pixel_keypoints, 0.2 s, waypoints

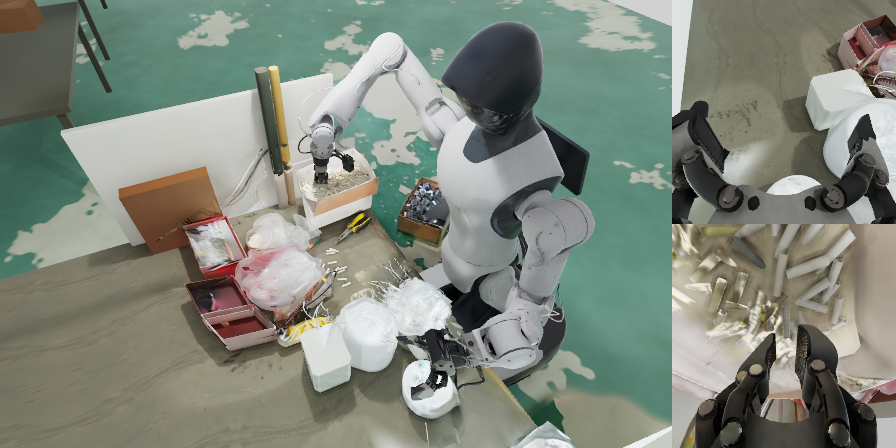R -59 -148 1484, -5 67 74, 9 74 -67, 18. L 151 329 900, -94 30 15, -12 -73 67, 121. Camera 1186, -2 -67 -74

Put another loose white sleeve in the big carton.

R487393463485427468487440462
